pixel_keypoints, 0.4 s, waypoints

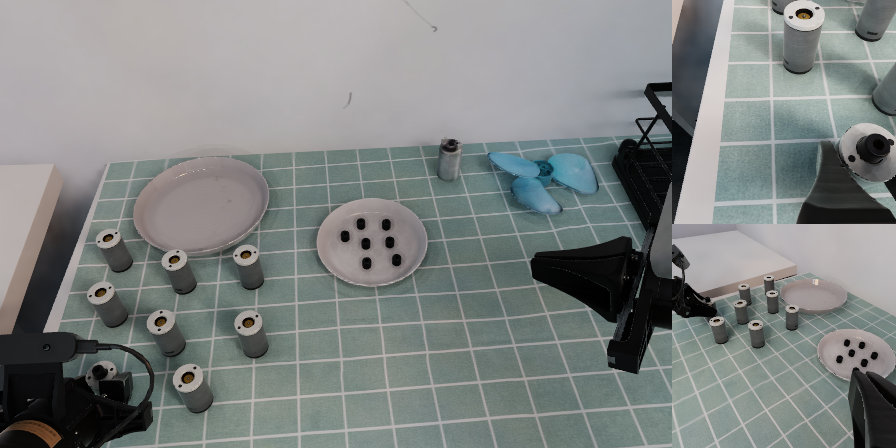R 175 35 461, -79 -12 60, 52 -64 56, 0. L -239 167 582, 3 -13 99, 100 -3 -4, 30. Camera 566, -5 -67 -74

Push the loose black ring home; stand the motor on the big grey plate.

R873608500 L179771387275686411240686411
